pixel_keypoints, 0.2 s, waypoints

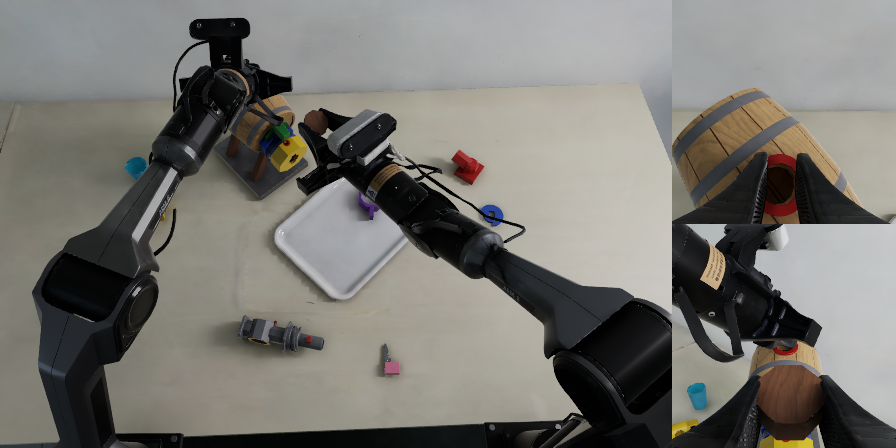R -29 -141 693, -66 -63 40, 75 -59 30, 33. L -147 -236 788, 0 -40 91, 100 -1 -1, 18. Camera 857, 0 -44 -90

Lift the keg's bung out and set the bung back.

R538427500470363503491342497 L394297489419281491399281491
